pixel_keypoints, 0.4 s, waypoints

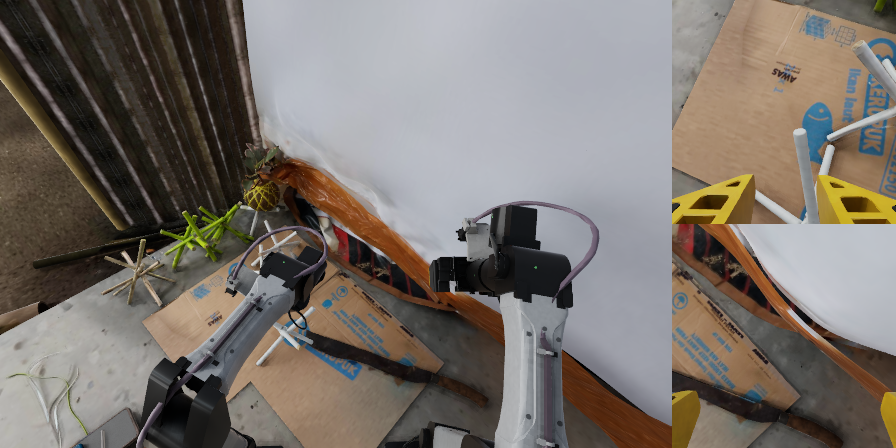R 258 106 661, -1 18 98, 100 0 1, 94. L -188 188 738, -62 30 73, 39 -68 62, 31. Camera 887, 3 -64 -77

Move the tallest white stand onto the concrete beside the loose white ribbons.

R655576500598578500655578500 L459627535440620537429655534
